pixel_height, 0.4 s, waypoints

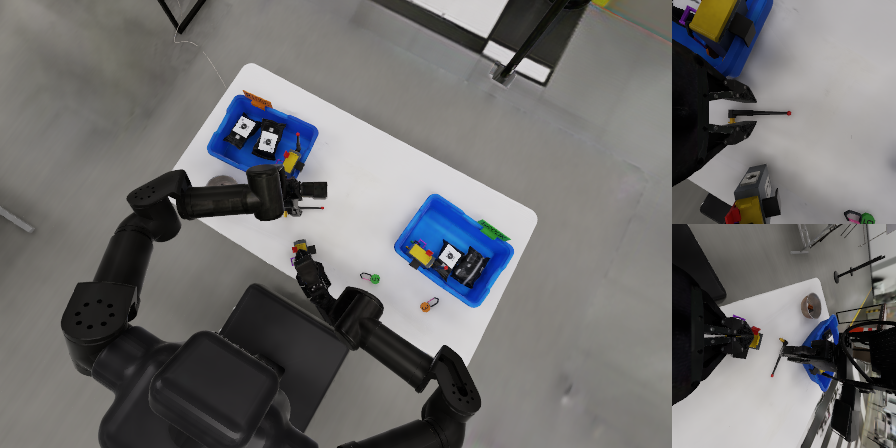R -112 1060 92, -35 70 63, 88 1 48, 0. L -132 1117 261, 11 99 1, 0 0 -100, 36. Camera 1152, 0 98 17, 100 0 0

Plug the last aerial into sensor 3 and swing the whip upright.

R302256086498500499500 L299207021500500500499
